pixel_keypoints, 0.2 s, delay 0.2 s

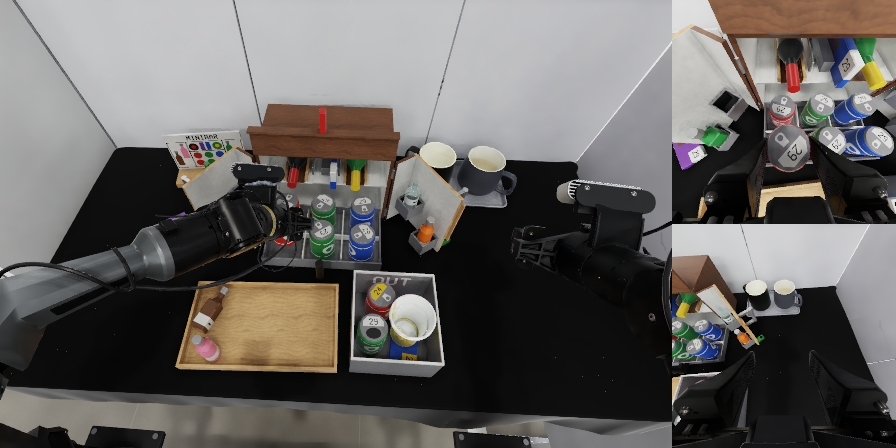R 295 22 478, 8 -20 98, 99 12 -6, 70. L -102 -8 624, 10 -4 99, 99 6 -9, 50. Camera 638, 0 -57 -82

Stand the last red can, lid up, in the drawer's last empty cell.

R770564498677517499746529498 L428500527460500526427497519
